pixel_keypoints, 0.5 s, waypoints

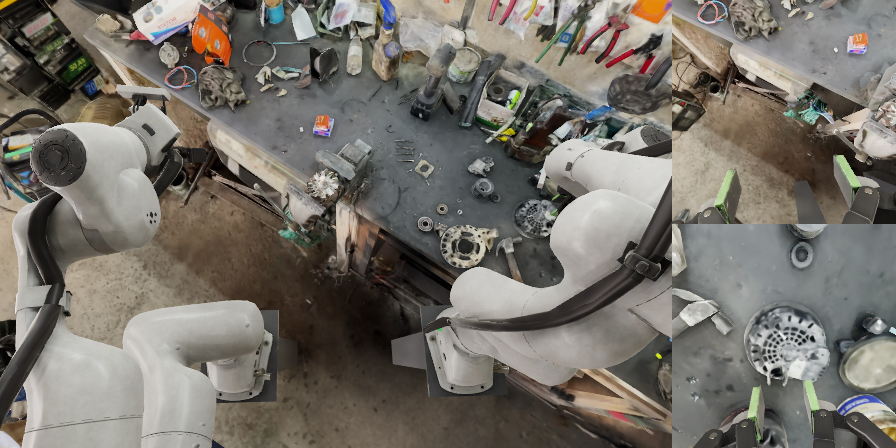R 607 -47 1027, 0 33 94, 31 -90 31, 40. L -329 -142 779, 0 -18 98, 100 -1 0, 87. Camera 1088, -1 -33 -94

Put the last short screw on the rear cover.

R747446496717500489723449503 L315399500370398500317399500
